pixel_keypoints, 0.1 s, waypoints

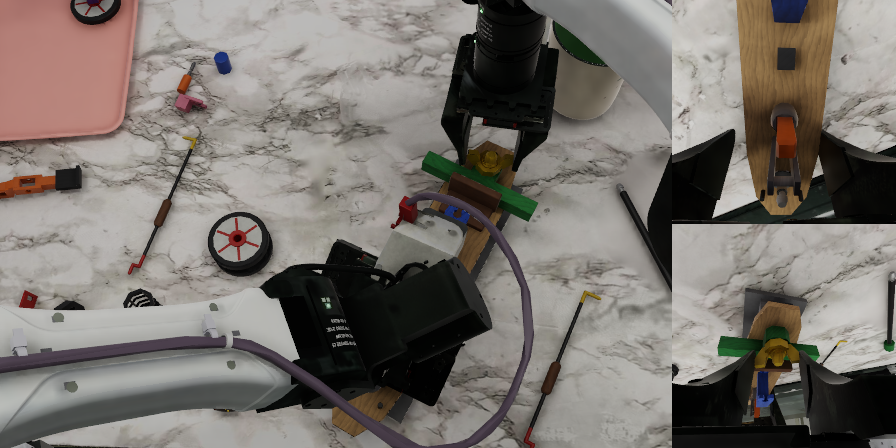R 163 -77 693, 14 42 90, 96 16 -23, 48. L 50 114 665, 29 -7 95, 89 40 -24, 87. Camera 697, -5 -41 -91

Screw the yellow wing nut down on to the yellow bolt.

R663284500612381503696399497 L522722501602708497512637500
